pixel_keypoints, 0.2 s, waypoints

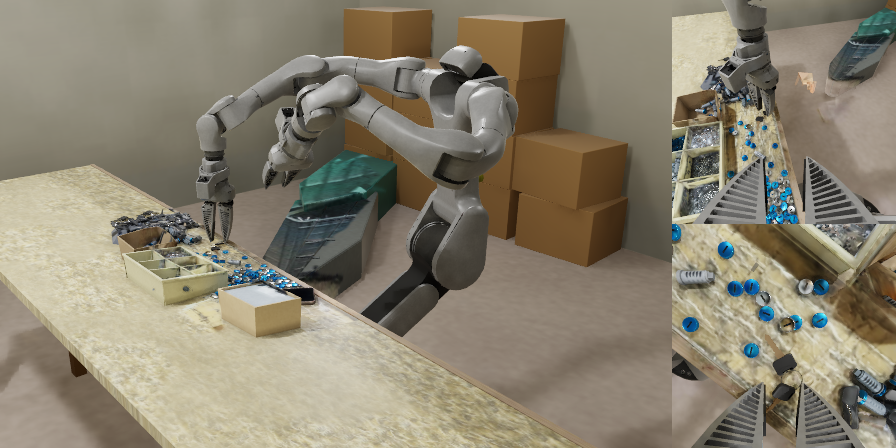R -346 38 2130, 0 94 35, -97 -8 22, 34. L -152 -105 1822, -33 43 84, 90 -13 42, 39. Camera 797, 0 -94 -34

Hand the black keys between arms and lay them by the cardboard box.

R381464501394522501374520501 L453402500452435501428440499
